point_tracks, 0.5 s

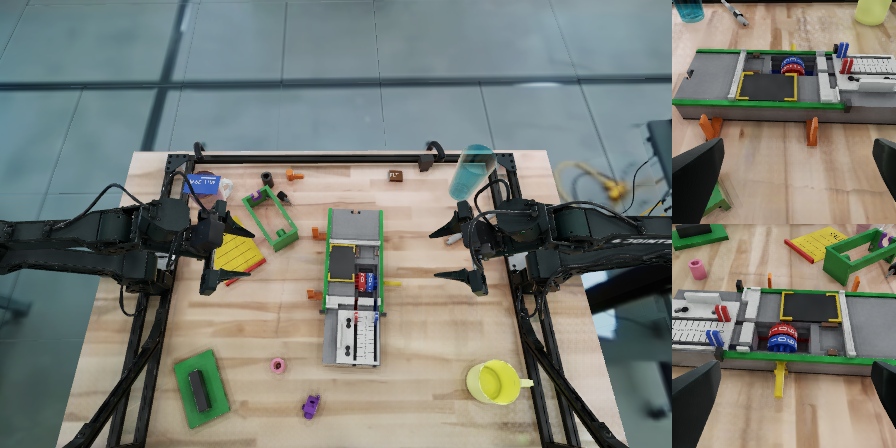R 209 64 786, -84 24 48, -1 -91 42, 81. L -184 63 788, 85 21 48, 1 91 -41, 80. Camera 937, -1 -42 -91
0: (498.7, 242.7, 0.728)
1: (440.8, 278.7, 0.765)
2: (434.6, 232.6, 0.807)
10: (186.6, 244.0, 0.730)
11: (244.9, 278.0, 0.767)
12: (249.0, 232.3, 0.808)

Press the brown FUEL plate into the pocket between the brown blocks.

0: (491.8, 233.6, 0.724)
1: (434.0, 268.4, 0.772)
2: (430.3, 222.4, 0.810)
10: (186.5, 244.3, 0.730)
11: (244.8, 278.7, 0.767)
12: (249.1, 232.4, 0.808)
